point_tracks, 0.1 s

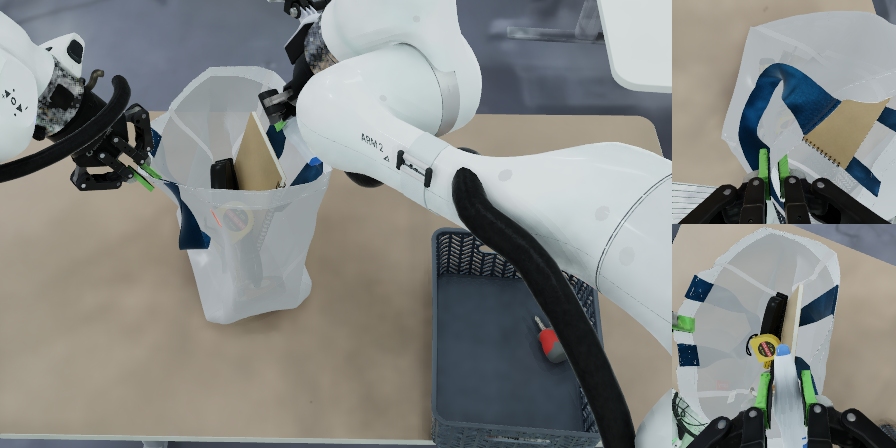R -60 -138 977, -40 24 88, 83 -32 46, 24. L -254 -64 1032, 43 43 79, 65 -76 5, 7. Camera 1045, 0 -56 -83
0: (326.0, 77.4, 0.871)
1: (274.1, 120.0, 0.967)
2: (303.4, 111.1, 0.987)
10: (84.9, 129.2, 0.936)
11: (153.4, 168.7, 1.032)
12: (139.9, 183.9, 1.031)

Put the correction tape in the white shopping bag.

0: (309.8, 76.2, 0.877)
1: (266.5, 115.5, 0.977)
2: (280.4, 111.6, 0.987)
10: (84.9, 129.4, 0.936)
11: (151.6, 170.8, 1.032)
12: (141.7, 182.1, 1.031)
